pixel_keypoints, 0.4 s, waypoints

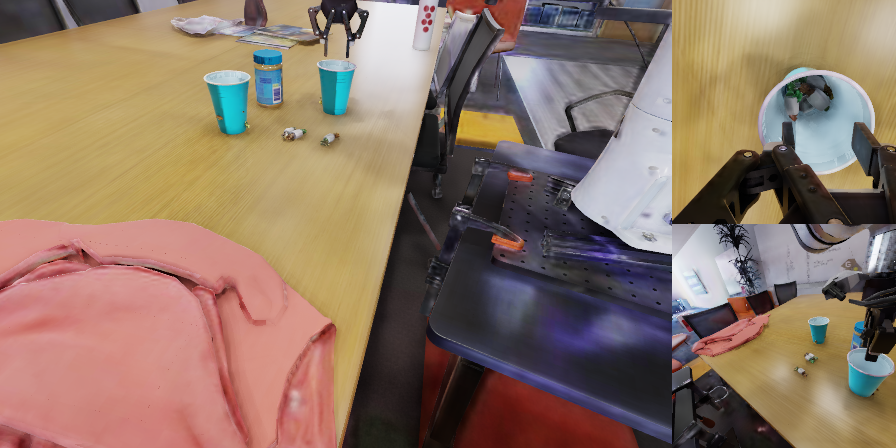R 2 -413 931, -5 80 60, -100 -8 3, 47. Camera 378, 5 -80 -60

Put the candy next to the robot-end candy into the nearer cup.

R497221374509317372481307398
